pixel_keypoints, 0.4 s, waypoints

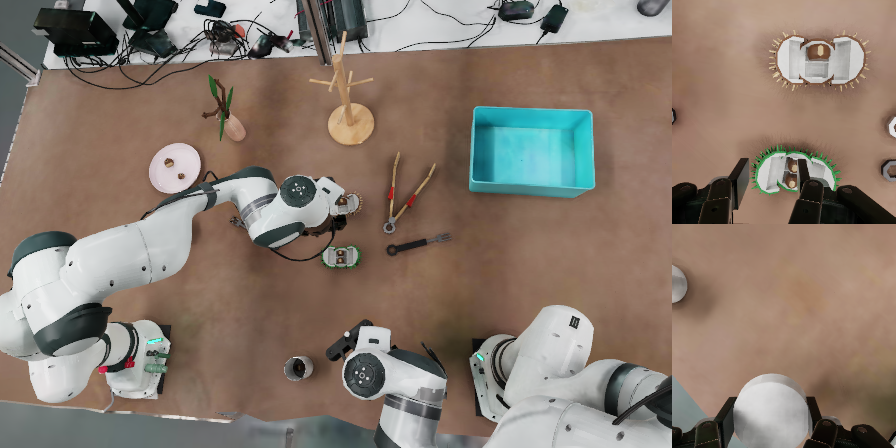R 98 350 1019, 14 28 95, 78 -62 7, 60. L -30 20 1160, 14 23 96, 98 -18 -9, 44. Camera 1247, -14 -27 -95

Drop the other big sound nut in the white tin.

R538719500534723501547707499 L495434544512453539490459539
